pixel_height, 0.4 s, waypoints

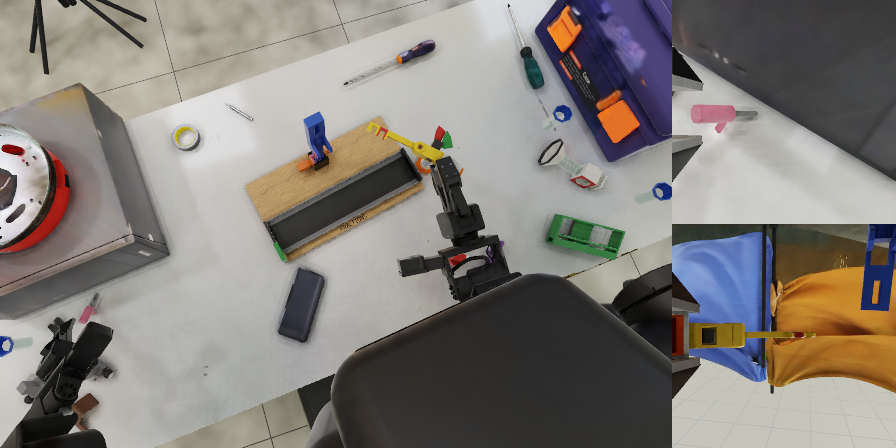R 185 640 222, -30 -15 94, -2 -99 -16, 34. L -537 831 -67, -35 76 55, 70 60 -38, 33. Camera 893, 0 98 19, 100 0 0

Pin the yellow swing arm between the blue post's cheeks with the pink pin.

R442168253500500500466 L083320037500500500501
